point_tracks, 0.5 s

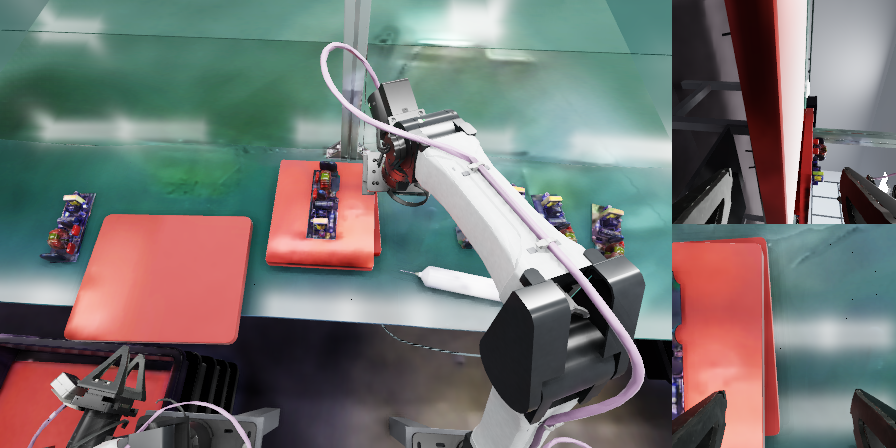R 106 -78 644, 4 8 100, 100 3 -4, 64. L -377 247 627, 18 -82 55, 2 -56 -83, 56. Camera 696, 0 -44 -90
0: (401.6, 167.4, 0.524)
1: (369.9, 182.4, 0.646)
2: (414.3, 183.4, 0.642)
10: (94.1, 433.3, 0.560)
11: (120.8, 353.1, 0.595)
12: (140.5, 362.6, 0.658)

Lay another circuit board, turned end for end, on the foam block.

0: (455.3, 180.6, 0.530)
1: (411.0, 193.6, 0.649)
2: (454.9, 192.5, 0.650)
10: (94.2, 433.4, 0.560)
11: (120.8, 353.1, 0.595)
12: (140.5, 362.6, 0.658)
